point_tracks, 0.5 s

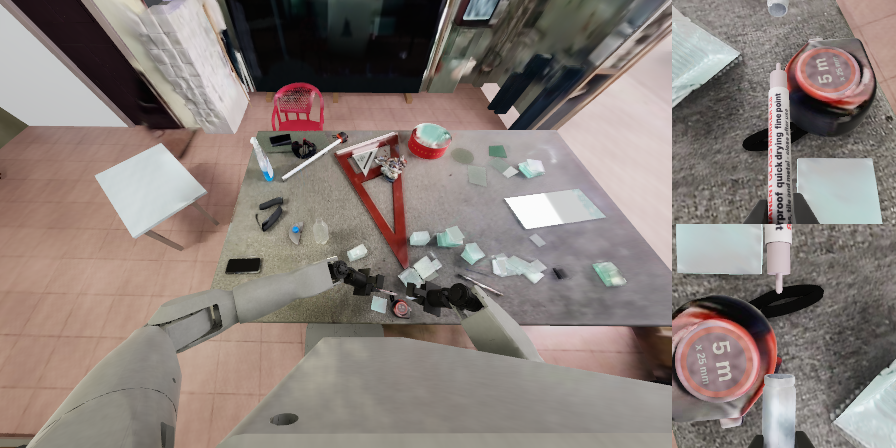R 304 287 722, -33 36 87, 28 -84 46, 11. L 165 259 746, 78 47 41, -27 85 -46, 10. Base. Camera 884, 0 -47 -88
0: (440.6, 298.2, 0.617)
1: (414.7, 303.0, 0.714)
2: (415.4, 294.7, 0.729)
10: (355.3, 278.6, 0.697)
11: (377.0, 293.1, 0.739)
12: (378.3, 285.5, 0.753)
base: (0.000, 0.000, 0.000)

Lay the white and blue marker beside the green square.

0: (441.1, 298.9, 0.617)
1: (415.3, 302.1, 0.717)
2: (415.8, 296.8, 0.726)
10: (356.6, 278.8, 0.694)
11: (378.7, 292.1, 0.738)
12: (379.6, 287.0, 0.747)
